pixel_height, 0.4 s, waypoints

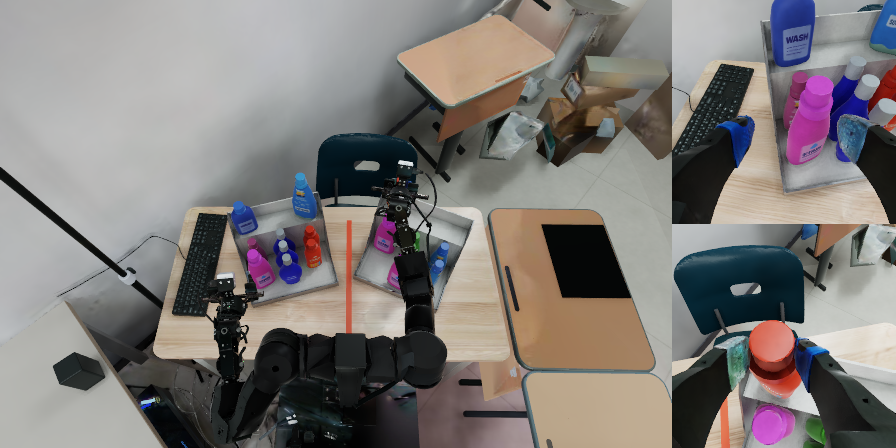R 186 982 725, 17 52 84, 98 1 -21, 29. L -304 1042 446, -10 35 93, 99 1 10, 60. Camera 1345, -1 86 51, 100 2 0

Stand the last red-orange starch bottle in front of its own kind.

R398172417501474499471 L236275303
